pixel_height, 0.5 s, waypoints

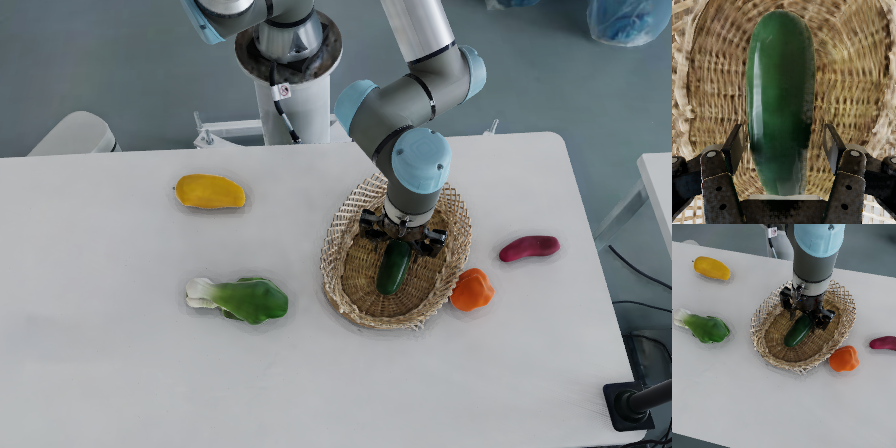R 117 942 430, -1 100 0, -96 -1 30, 66. Camera 981, 1 89 46, 100 -1 0

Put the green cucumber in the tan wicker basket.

R399240084500500499506
